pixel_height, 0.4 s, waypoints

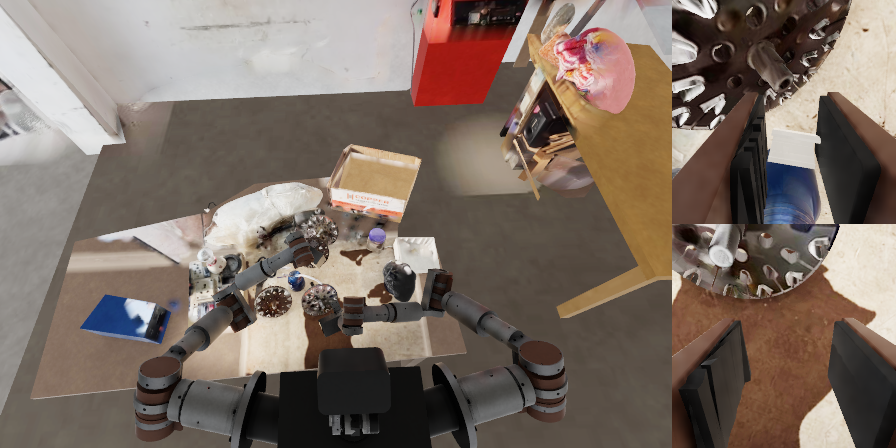R -23 1219 303, -17 91 38, 92 0 40, 34. L -130 1218 524, 6 98 19, 81 6 -58, 19. Camera 1336, -2 88 48, 100 2 0

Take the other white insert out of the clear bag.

R337315117500500500499 L337268073500521499496
